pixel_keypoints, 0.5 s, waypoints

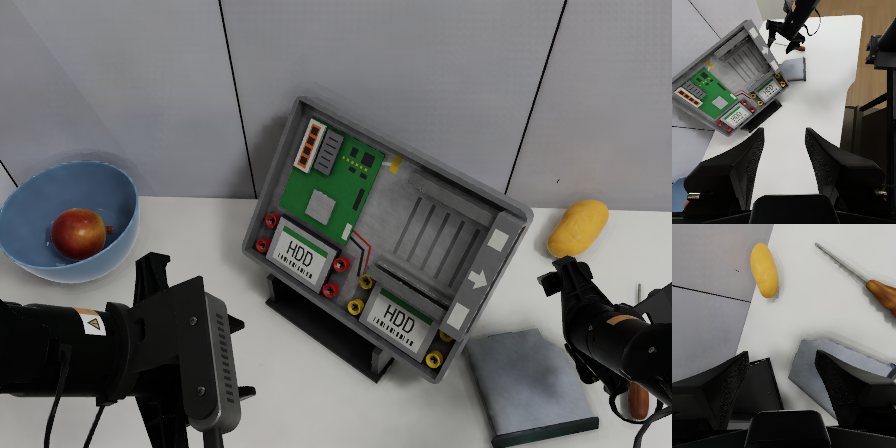R 280 108 748, -6 -8 99, 40 91 10, 85. L -87 114 512, 59 21 78, 23 88 -41, 51. Camera 774, -2 -61 -79

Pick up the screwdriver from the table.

R821628495728581502791675485 L273693500405769498391638502
